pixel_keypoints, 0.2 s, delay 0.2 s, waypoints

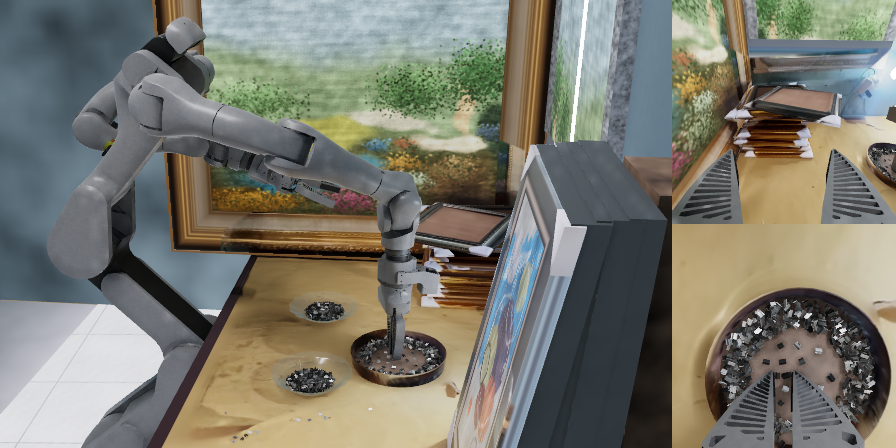R 137 296 1825, 0 94 34, 19 34 -92, 22. L -6 -75 2138, 92 39 3, -11 33 -94, 119. Camera 924, 0 -94 -34

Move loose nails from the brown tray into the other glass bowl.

R562620500558685496562694502 L458433500495469502501449498
